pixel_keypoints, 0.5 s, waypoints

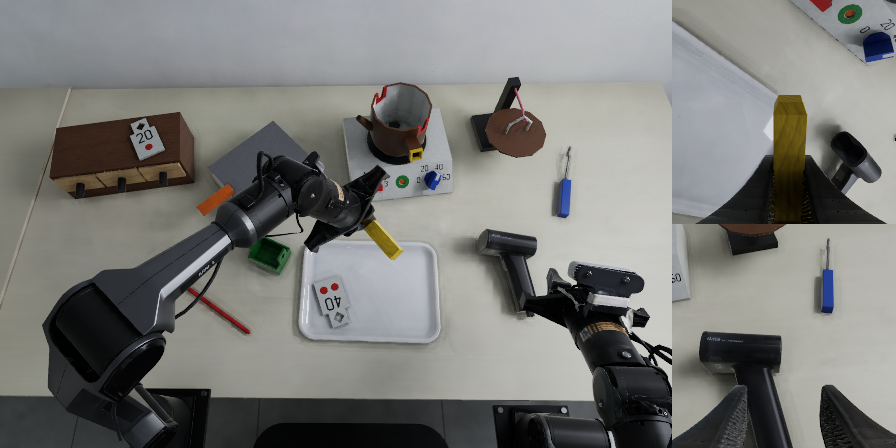R 355 85 695, 14 -45 88, 99 13 -9, 41. L 46 -10 746, 45 17 88, 68 -71 -21, 14. Camera 855, -3 -41 -91

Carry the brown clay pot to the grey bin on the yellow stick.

R758655497707573496750582497 L464446441516447440509461441
